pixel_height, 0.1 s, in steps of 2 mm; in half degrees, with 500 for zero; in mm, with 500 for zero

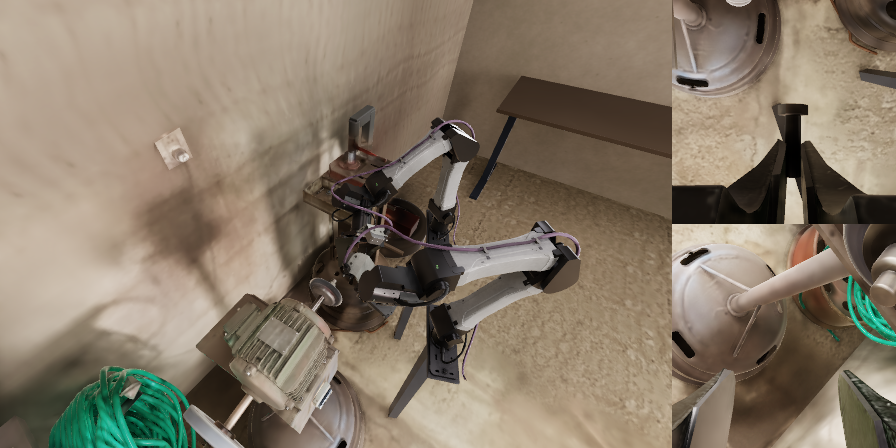R 40 708 494, -12 52 -84, -87 -46 -16, 53. L 86 672 353, -47 78 42, 53 -13 84, 7. Camera 1834, 0 73 68, 100 0 0

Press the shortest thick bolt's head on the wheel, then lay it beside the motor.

R341254560508531481521 L356303583492497514493
